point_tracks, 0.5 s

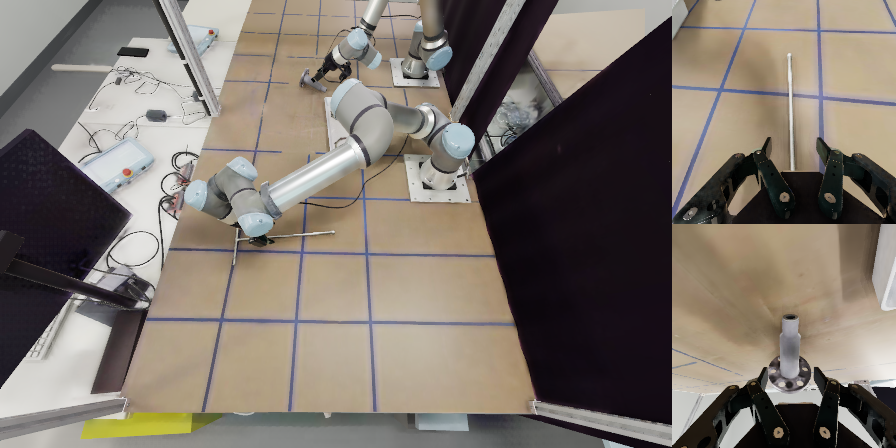R -101 -748 1343, -65 10 75, -38 81 -44, 73. L -231 32 961, 47 37 80, 9 88 -46, 72. Camera 914, 3 -47 -88
0: (331.1, 63.0, 1.253)
1: (319.8, 70.9, 1.364)
2: (312.1, 81.5, 1.323)
10: (247.6, 220.4, 0.865)
11: (271.9, 244.6, 0.940)
12: (272.3, 221.8, 0.983)

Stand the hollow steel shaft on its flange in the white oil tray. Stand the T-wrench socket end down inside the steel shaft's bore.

0: (326.1, 67.1, 1.281)
1: (315.1, 74.8, 1.391)
2: (307.7, 84.7, 1.351)
10: (253.5, 222.6, 0.883)
11: (277.0, 242.3, 0.965)
12: (277.1, 227.2, 0.993)
